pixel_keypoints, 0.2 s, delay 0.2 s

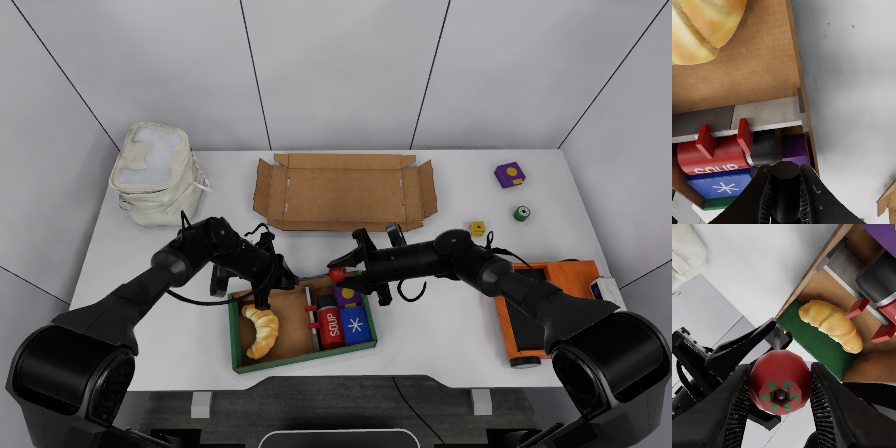R 6 90 752, -83 20 52, 36 90 23, 32. L -96 112 791, 47 41 78, -2 -88 47, 15. Camera 856, 0 -49 -87

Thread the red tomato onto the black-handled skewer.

R553560509491558509500591507 L413555499452579494452593502
